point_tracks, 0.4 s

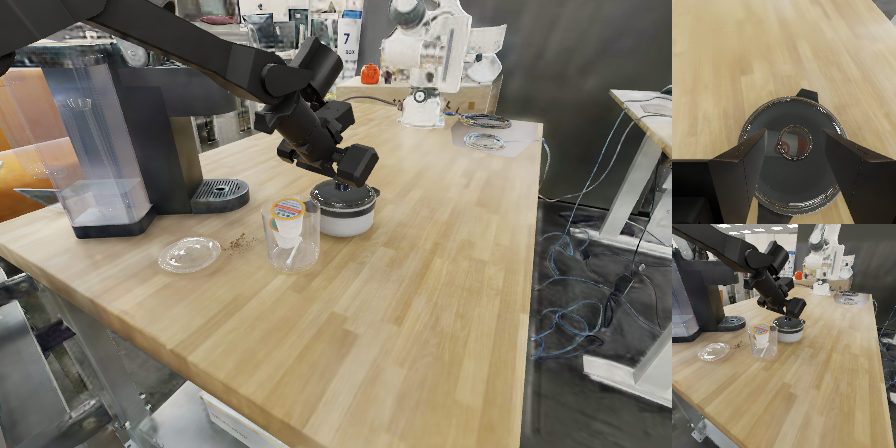R 11 -85 600, 45 39 80, 74 35 -58, 49. Camera 325, 1 -86 -51
0: (308.3, 137.6, 0.504)
1: (328.5, 172.4, 0.620)
2: (357.0, 182.4, 0.580)

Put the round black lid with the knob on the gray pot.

0: (303.4, 123.9, 0.487)
1: (318.0, 160.0, 0.614)
2: (362.5, 174.7, 0.553)
